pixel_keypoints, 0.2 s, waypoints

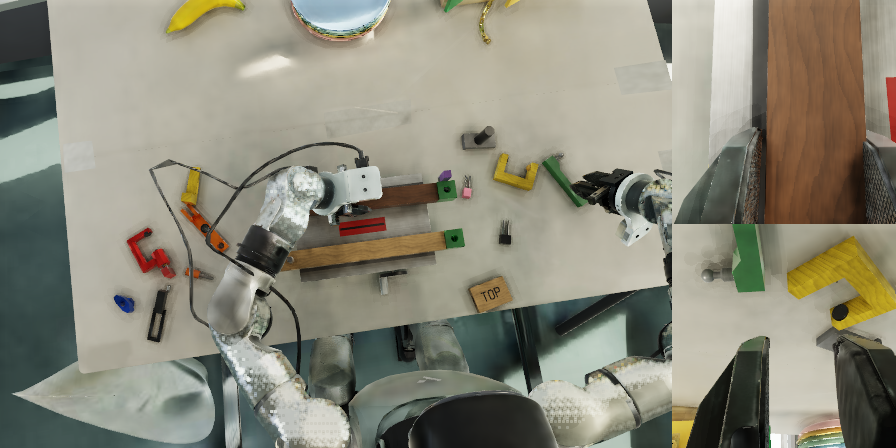R 410 -71 759, -28 -26 92, -84 53 -10, 22. L 50 -40 771, 65 5 76, 11 98 -16, 30. Camera 833, 0 -16 -99

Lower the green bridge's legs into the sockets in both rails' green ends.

R810461523758428520736449520 L480454501528472504527455498
